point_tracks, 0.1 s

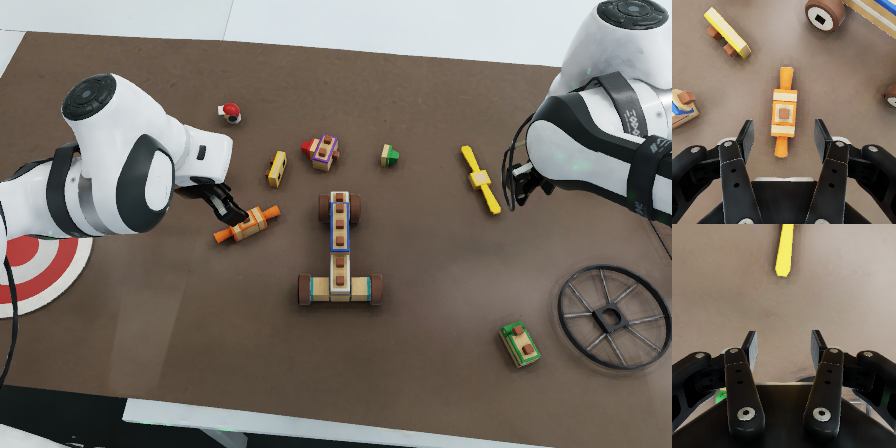R 316 -50 851, 1 50 87, 92 -34 19, 49. L -174 -34 899, 29 32 90, 55 72 -43, 61. Camera 859, -1 -49 -87
0: (560.6, 145.9, 0.747)
1: (515.4, 200.1, 0.845)
2: (552.0, 185.9, 0.858)
10: (195.6, 175.4, 0.790)
11: (244.3, 221.2, 0.881)
12: (222.2, 187.5, 0.916)

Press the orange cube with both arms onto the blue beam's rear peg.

0: (560.5, 146.0, 0.747)
1: (515.2, 200.1, 0.845)
2: (552.0, 185.9, 0.857)
10: (197.6, 181.0, 0.802)
11: (245.5, 226.2, 0.892)
12: (226.1, 191.3, 0.927)
